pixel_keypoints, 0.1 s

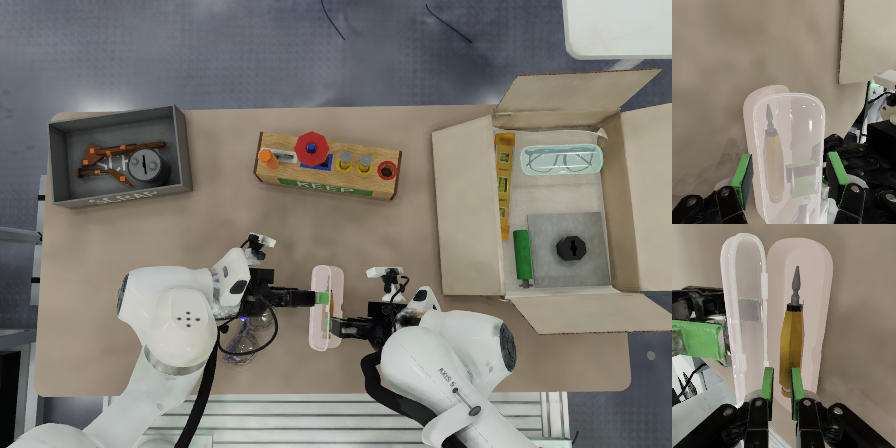R -5 194 851, -73 4 68, 68 12 73, 18. L -39 141 844, 83 10 55, 56 -7 -83, 68. Camera 904, -1 -11 -99

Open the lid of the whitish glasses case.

R548660500493648503504647497 L422608497492612494468606500
